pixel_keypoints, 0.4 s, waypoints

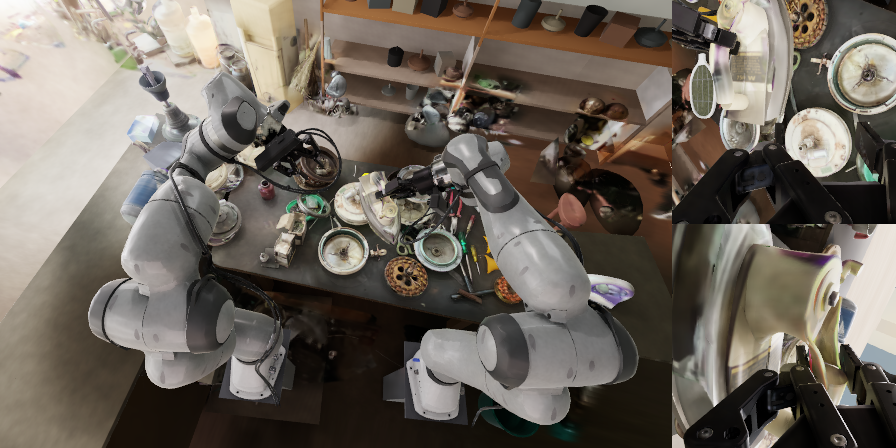R 139 -85 951, -83 27 49, -54 -16 -83, 29. L -66 -156 907, 60 45 66, -78 52 35, 56. Camera 1180, 2 -50 -87

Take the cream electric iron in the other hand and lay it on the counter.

R568430506533454489530453514 L463383501483431498500410501
